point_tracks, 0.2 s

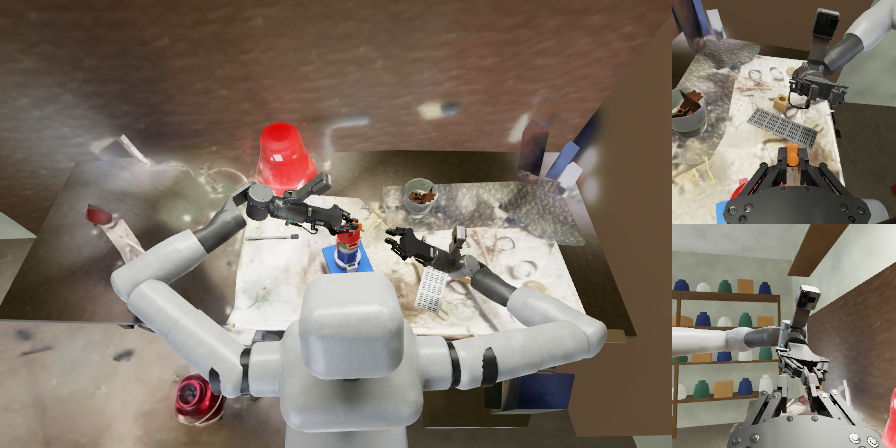R 140 32 935, -86 -37 -35, 16 -84 51, 20. L 51 1 964, 94 21 26, 0 78 -63, 11. Camera 1135, -1 -52 -86
0: (425.1, 252.1, 0.978)
1: (389.1, 242.9, 0.925)
2: (390.3, 229.8, 0.946)
10: (312.3, 214.7, 0.933)
11: (355.3, 228.8, 0.954)
12: (354.8, 219.8, 0.974)

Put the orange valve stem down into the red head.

0: (425.2, 252.1, 0.977)
1: (389.1, 243.0, 0.925)
2: (390.3, 229.7, 0.946)
10: (313.9, 209.1, 0.922)
11: (354.1, 224.7, 0.963)
12: (353.7, 218.8, 0.975)
